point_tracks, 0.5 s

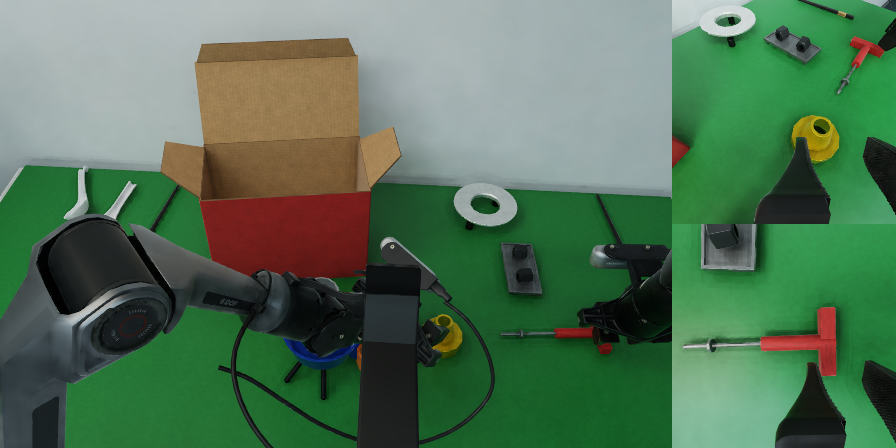R 384 151 851, 0 45 89, 100 -1 1, 39. L 119 127 821, 64 12 76, 58 57 -58, 49. Camera 752, 0 -71 -70
0: (656.8, 305.2, 0.744)
1: (594.6, 334.7, 0.850)
2: (637.5, 334.3, 0.851)
10: (371.8, 319.7, 0.731)
11: (443.9, 338.0, 0.801)
12: (409.4, 303.5, 0.841)

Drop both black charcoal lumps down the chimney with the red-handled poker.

0: (647.5, 313.8, 0.761)
1: (588.0, 342.1, 0.868)
2: (629.4, 341.3, 0.868)
10: (370.7, 317.6, 0.725)
11: (443.8, 335.7, 0.795)
12: (408.7, 300.8, 0.836)
